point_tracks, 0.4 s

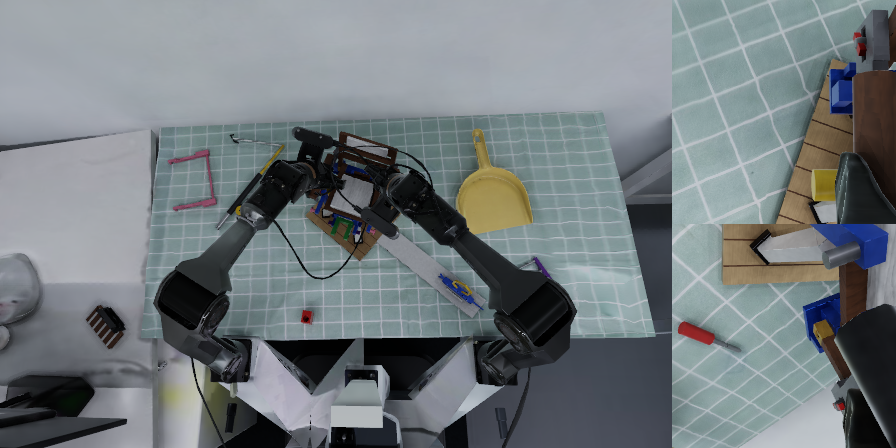R 118 -86 915, -3 -18 98, -82 -55 -12, 19. L -30 -121 959, 27 -19 94, 92 34 -19, 19. Camera 1062, -6 -30 -95
0: (399.7, 189.9, 0.797)
1: (397.2, 189.6, 0.918)
2: (382.7, 179.4, 0.913)
10: (305.4, 175.6, 0.846)
11: (330.7, 173.9, 0.955)
12: (315.3, 168.6, 0.963)

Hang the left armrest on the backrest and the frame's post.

0: (394.8, 208.8, 0.812)
1: (392.4, 193.0, 0.926)
2: (384.9, 188.3, 0.922)
10: (305.4, 175.6, 0.846)
11: (327.1, 172.6, 0.957)
12: (319.1, 169.8, 0.961)
